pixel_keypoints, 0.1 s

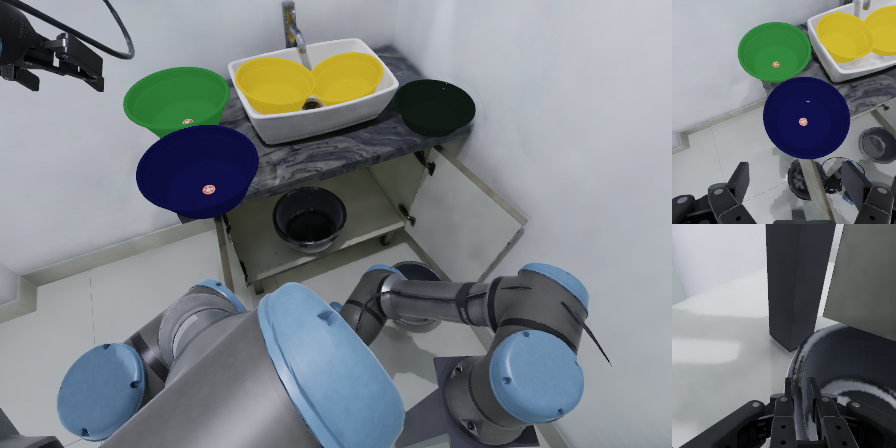R -169 563 1306, -59 81 4, -77 -57 29, 16. L -391 -204 521, -5 10 99, 100 -1 5, 88. Camera 1555, 3 -58 -82

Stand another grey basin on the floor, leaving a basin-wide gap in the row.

R474691506457731508453726504 L163217500275295500196294500
